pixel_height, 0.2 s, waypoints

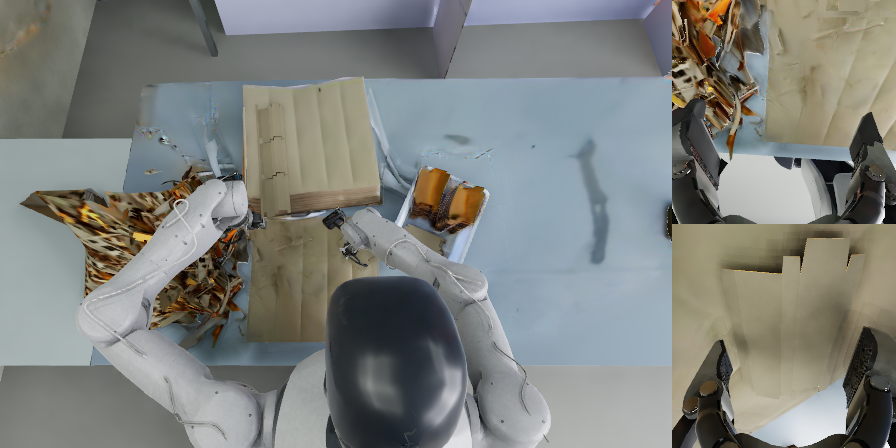R 53 1324 393, -4 100 6, 77 -1 64, 91. L -260 1101 386, -2 100 9, 99 1 12, 100. Camera 1338, -1 94 34, 100 1 0

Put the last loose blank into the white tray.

R356249008500500499499 L246227237500500500500
